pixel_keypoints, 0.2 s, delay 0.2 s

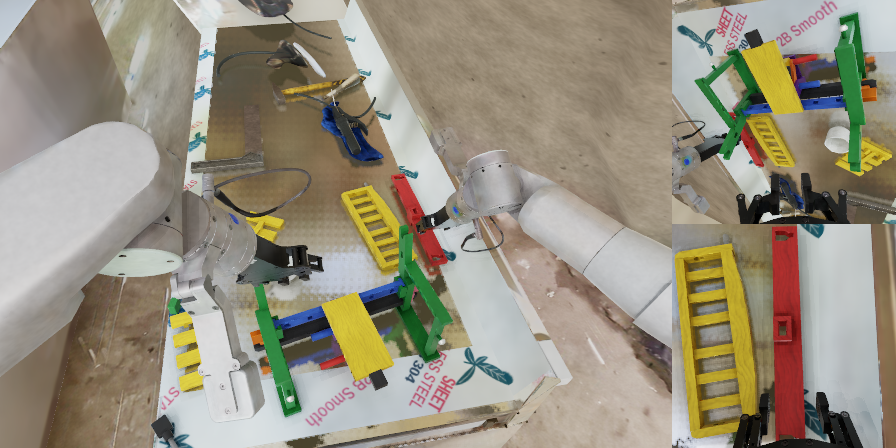R 200 5 853, -11 24 97, 98 -15 15, 44. L -55 63 528, 33 29 90, -93 24 27, 21. Camera 694, 0 -68 -73

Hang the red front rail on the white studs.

R618483513579509511612502512 L405542500441581501473570499
